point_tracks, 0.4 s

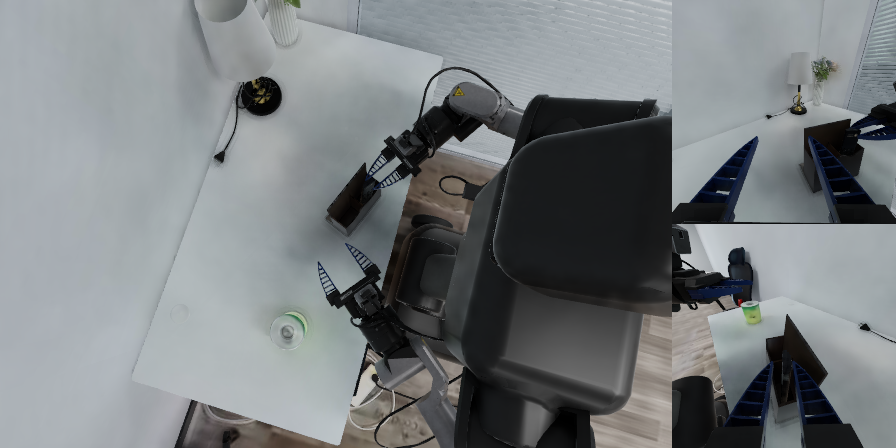R 98 -110 909, -74 64 21, -61 -77 17, 27. L -2 78 810, -56 -81 18, 83 -55 9, 72. Camera 1027, 0 -17 -99
0: (409.8, 150.7, 0.884)
1: (379.3, 188.8, 0.905)
2: (367.9, 175.2, 0.912)
10: (364.6, 301.5, 0.789)
11: (351.5, 246.6, 0.814)
12: (318.6, 268.7, 0.806)

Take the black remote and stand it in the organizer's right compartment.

0: (428.5, 134.4, 0.872)
1: (397.1, 173.3, 0.895)
2: (385.4, 159.5, 0.902)
10: (364.5, 301.5, 0.789)
11: (351.5, 246.6, 0.814)
12: (318.5, 268.8, 0.806)
